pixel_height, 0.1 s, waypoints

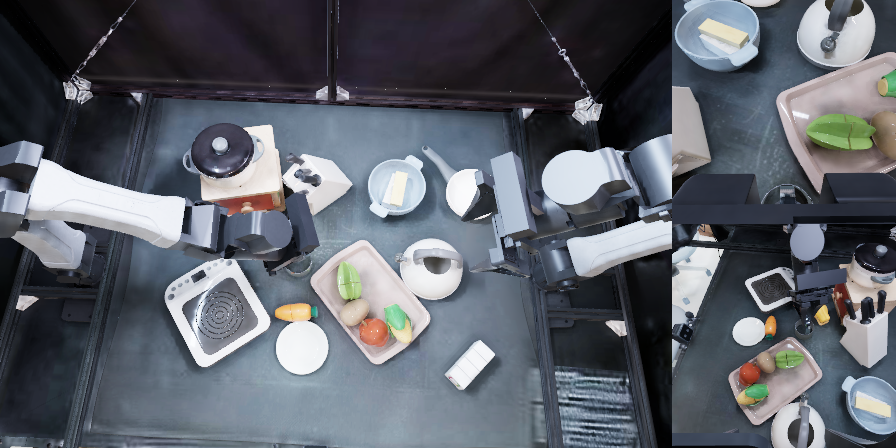R 207 629 210, -74 67 -4, -6 -1 100, 74. L -61 854 259, 67 72 19, 27 0 -96, 10. Camera 917, 1 94 35, 100 -1 0

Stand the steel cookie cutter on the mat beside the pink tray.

R474243288500500499500 L297256059500501501495
